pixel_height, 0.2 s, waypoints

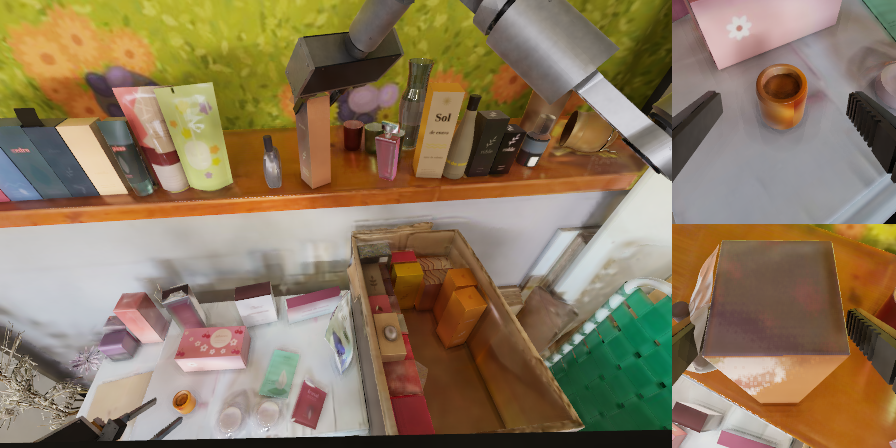R -42 201 571, -40 67 62, 84 1 54, 67. L -343 658 178, 37 59 72, 89 0 -45, 66. Base. Head 0 41. Camera 724, 0 67 75, 100 0 0

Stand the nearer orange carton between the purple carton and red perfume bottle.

R319095546500500500499 L162414066500500500501 B500500500 E500499
